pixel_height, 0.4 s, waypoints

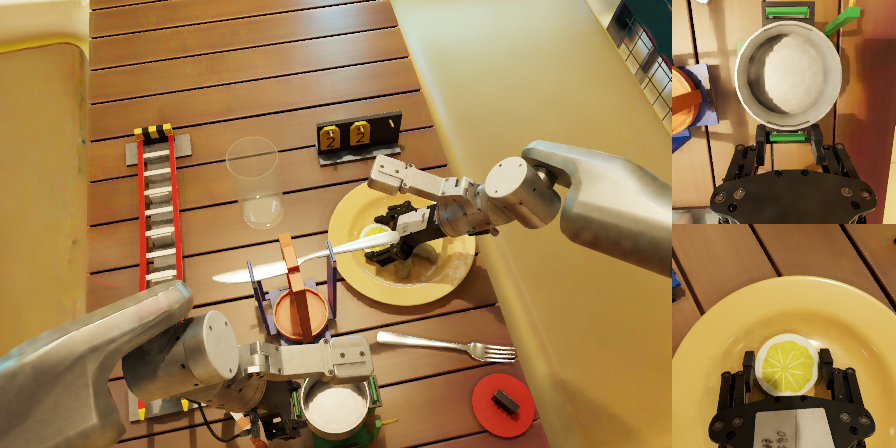R 68 788 426, -64 75 17, 26 0 97, 57. L -53 720 158, 32 95 6, 18 0 -98, 39. Camera 809, 0 87 50, 100 0 0

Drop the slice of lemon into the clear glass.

R380237022500500500490 L292407077500500500487
